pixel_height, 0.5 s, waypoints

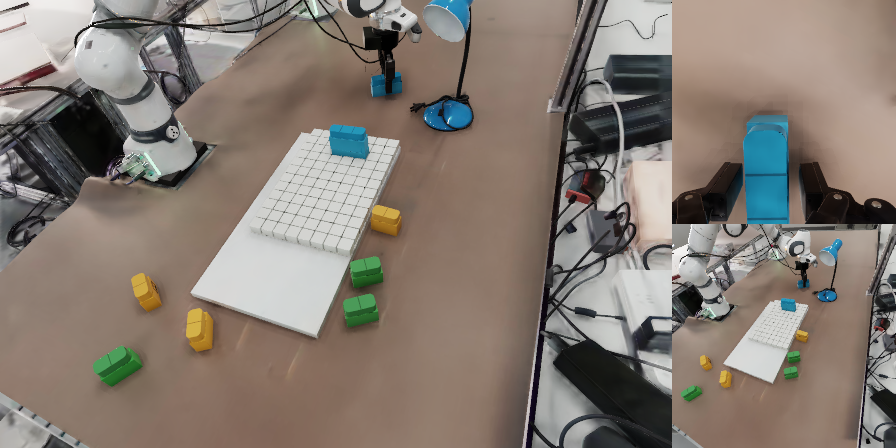R 76 690 1161, -1 100 0, 10 0 -99, 44. Camera 722, -9 75 65, 99 12 0

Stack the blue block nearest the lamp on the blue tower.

R387084031500500500458
